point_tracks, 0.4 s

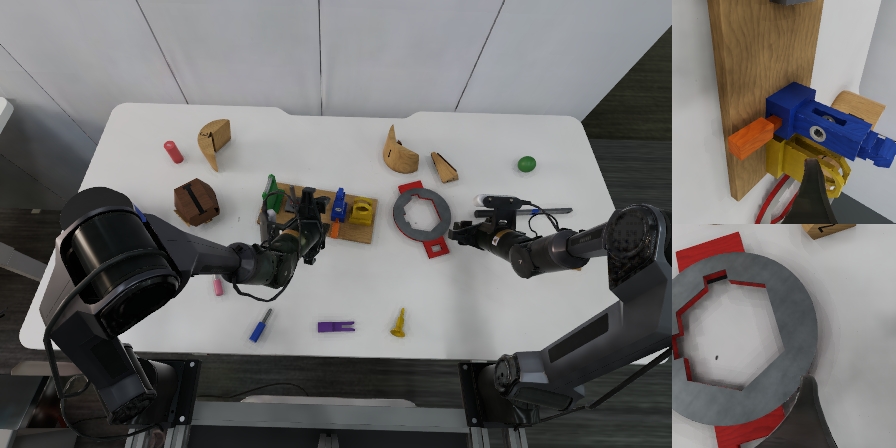R 314 7 793, -12 -22 97, 99 3 13, 56. L -28 -22 734, 37 -42 83, 2 -89 -46, 56. Camera 765, 2 -44 -90
0: (500.8, 240.9, 0.677)
1: (455.0, 226.6, 0.788)
2: (485.5, 227.6, 0.798)
10: (297.4, 238.8, 0.635)
11: (323.3, 197.4, 0.717)
12: (323.1, 229.2, 0.752)

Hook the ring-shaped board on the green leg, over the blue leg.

0: (494.8, 240.4, 0.681)
1: (446.9, 224.2, 0.785)
2: (476.9, 219.1, 0.798)
10: (297.4, 238.8, 0.635)
11: (323.3, 197.5, 0.717)
12: (323.1, 229.1, 0.752)
